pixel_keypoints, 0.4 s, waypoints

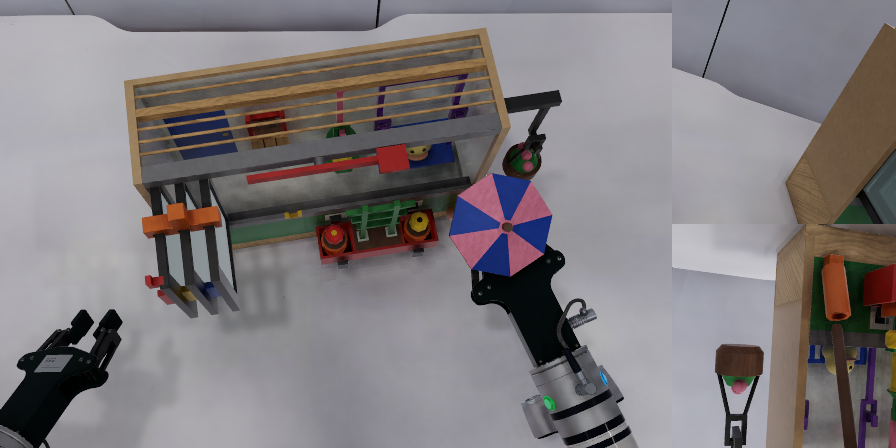R 148 2 725, -39 -88 26, -92 40 -2, 8. L -233 98 731, 30 -63 72, 90 -5 -43, 28. Camera 868, 0 -30 -96

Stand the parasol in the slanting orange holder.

R707675511659498510640510510 L186804500282652499239652501
